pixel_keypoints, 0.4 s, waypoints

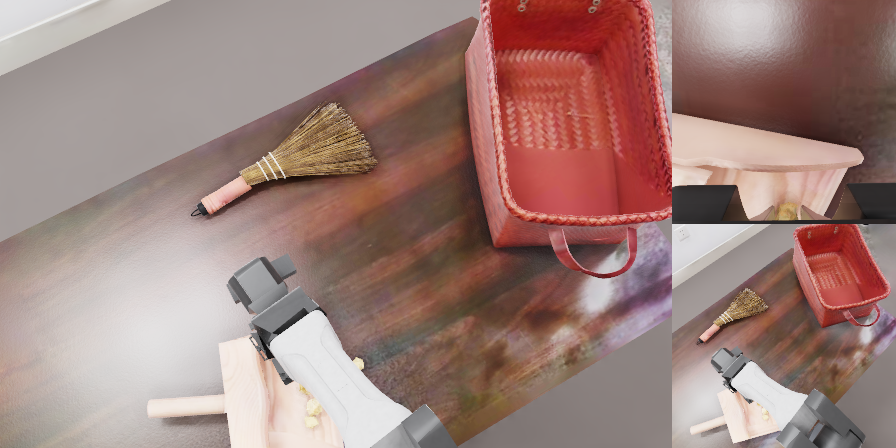R -42 210 969, -4 25 97, 88 -45 15, 22. Camera 1005, 0 -33 -94

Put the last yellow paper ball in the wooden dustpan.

R469714496453730496485705497
